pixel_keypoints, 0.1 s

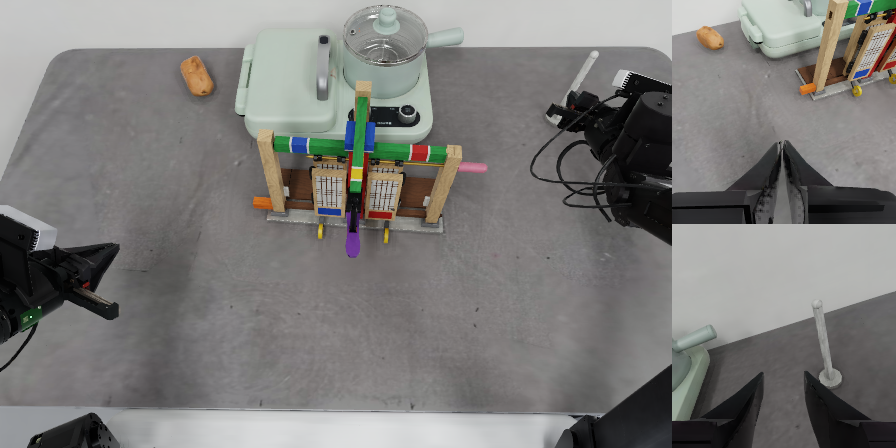R 392 -198 720, 2 -69 72, 95 24 20, 31. L -281 34 555, 35 -37 86, 91 36 -21, 0. Camera 702, 0 -49 -87

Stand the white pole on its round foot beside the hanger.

R776377579734312571766319561 L181618500280546500267537500
